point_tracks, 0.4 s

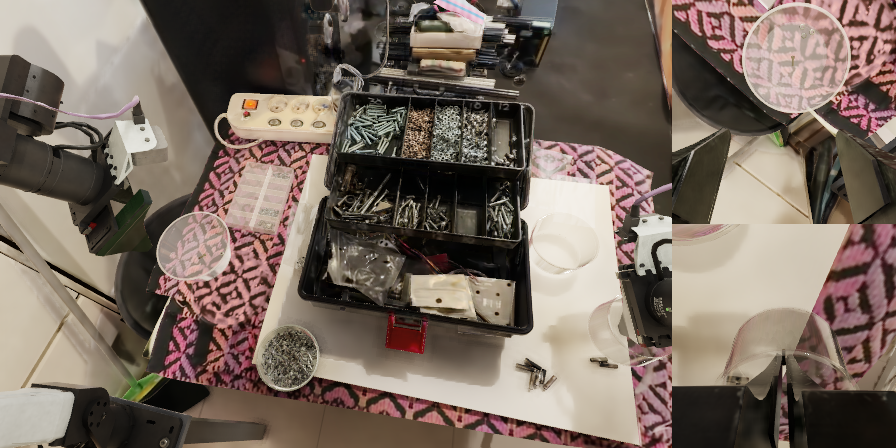R 405 140 558, 6 14 99, 99 -16 -3, 4. L -286 -8 575, 47 22 85, 49 74 -46, 86. Camera 646, -11 -46 -88
0: (700.1, 336.6, 0.439)
1: (619.0, 326.3, 0.558)
2: (636.4, 323.6, 0.557)
10: (45.2, 195.1, 0.473)
11: (146.6, 247.2, 0.551)
12: (127.3, 192.4, 0.600)

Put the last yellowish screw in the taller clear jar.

0: (699.9, 336.8, 0.439)
1: (613.4, 327.3, 0.559)
2: (641.7, 323.0, 0.557)
10: (45.2, 195.3, 0.473)
11: (146.6, 247.5, 0.551)
12: (127.4, 192.4, 0.600)
